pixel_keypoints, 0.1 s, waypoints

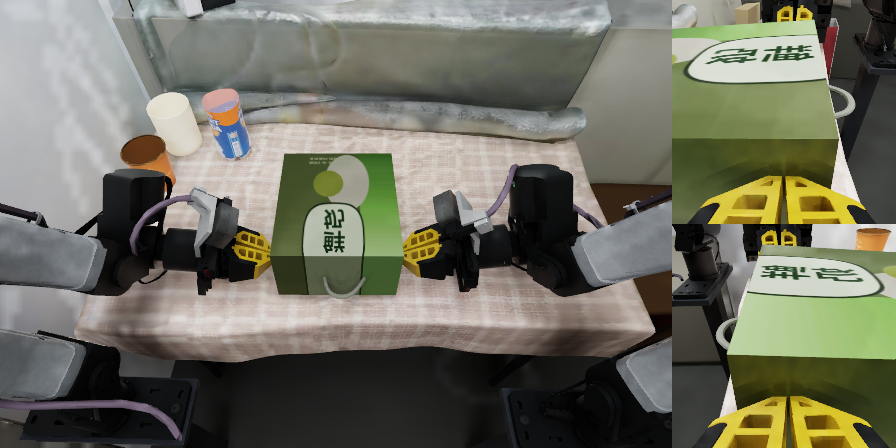R 99 43 550, -97 12 20, 2 -81 58, 0. L -96 44 551, 97 9 21, 6 80 -59, 0. Camera 560, -1 -57 -82

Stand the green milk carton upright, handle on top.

R657512473566538461563518460 L345518476436542456438522454
